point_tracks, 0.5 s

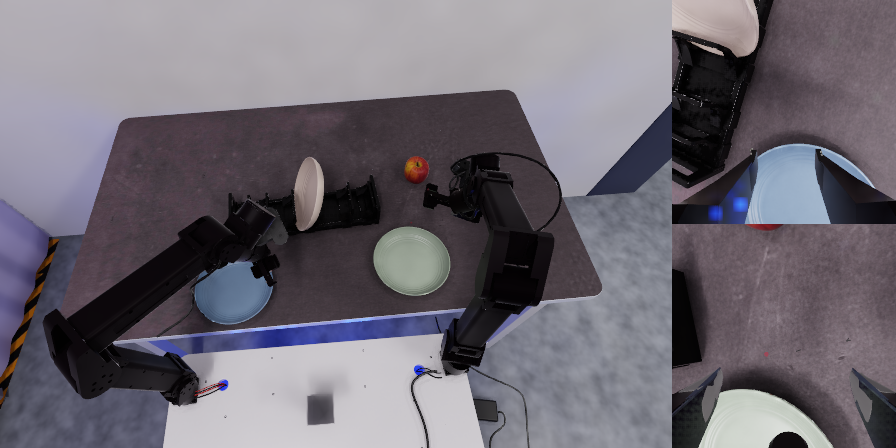R 273 -41 1003, -28 13 95, 93 27 24, 84. L -159 61 873, 17 12 98, 46 87 -18, 40. Camera 941, -3 -52 -86
0: (467.5, 199.8, 0.889)
1: (422.4, 203.0, 0.991)
2: (456.8, 213.9, 1.015)
10: (245.3, 248.0, 0.755)
11: (272.0, 262.4, 0.867)
12: (260.9, 239.4, 0.878)

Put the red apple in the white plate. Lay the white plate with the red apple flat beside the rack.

0: (457.1, 191.9, 0.911)
1: (415.3, 190.2, 1.017)
2: (452.9, 197.2, 1.039)
10: (254.3, 222.2, 0.767)
11: (288.6, 238.1, 0.871)
12: (274.1, 218.4, 0.889)
